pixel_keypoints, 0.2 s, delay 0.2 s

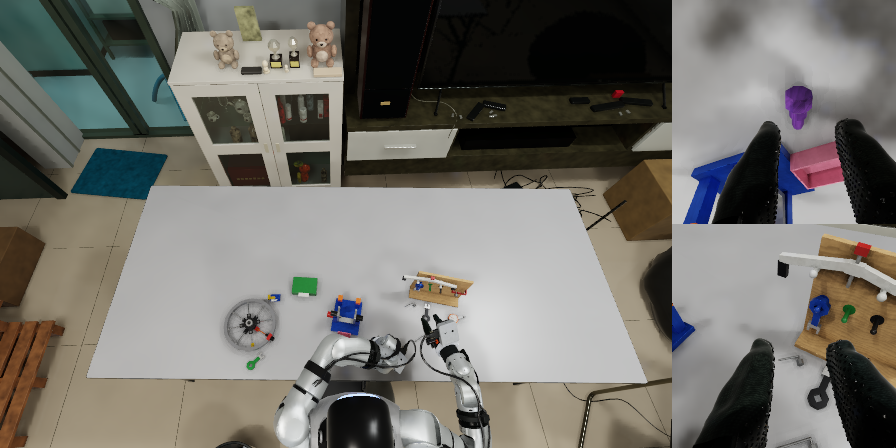R 277 282 1000, -26 -58 77, 96 -26 13, 28. L 114 395 1061, -14 40 91, -58 71 -40, 28. Camera 1169, 0 -49 -87

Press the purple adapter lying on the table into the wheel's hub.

R614696500585647500601638501 L545684504530699502540675505
